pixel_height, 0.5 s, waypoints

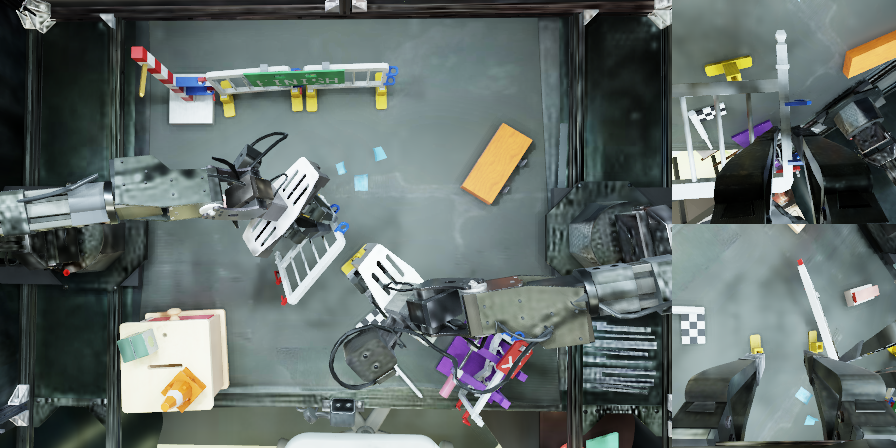R 21 646 -75, -52 85 -1, -60 -36 71, 33. L -28 683 15, 58 81 -11, 61 -34 72, 8. Camera 853, -3 100 2, 100 3 0

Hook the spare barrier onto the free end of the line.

R333260202539453504499 L308222134463450506492
